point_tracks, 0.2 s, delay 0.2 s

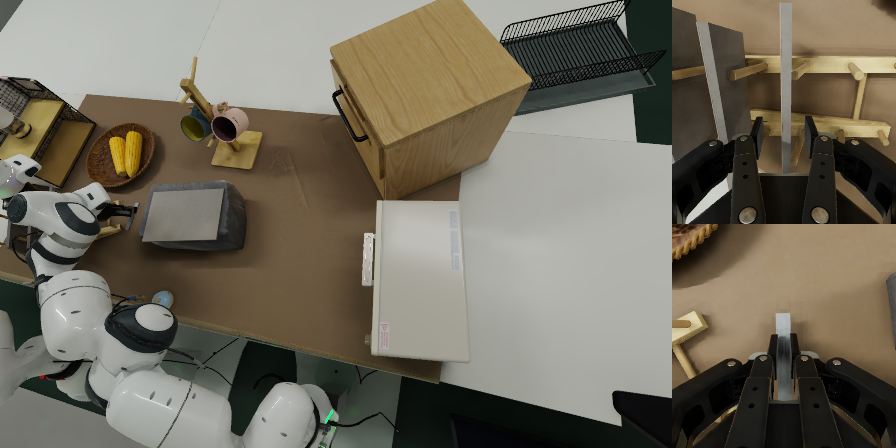R -695 -48 1066, 13 -4 99, 98 16 -12, 13. L -902 -34 995, -12 41 90, 95 -23 23, 42. Camera 921, -15 -34 -93
0: (100.5, 209.7, 0.947)
1: (126.9, 209.2, 1.068)
2: (135.8, 210.7, 1.064)
10: (21.5, 194.4, 0.886)
11: (62.4, 211.1, 1.002)
12: (39.8, 215.4, 0.988)

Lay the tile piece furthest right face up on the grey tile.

0: (100.3, 210.0, 0.947)
1: (128.5, 209.9, 1.067)
2: (133.9, 210.8, 1.064)
10: (21.5, 194.4, 0.886)
11: (62.4, 211.1, 1.002)
12: (39.8, 215.4, 0.987)
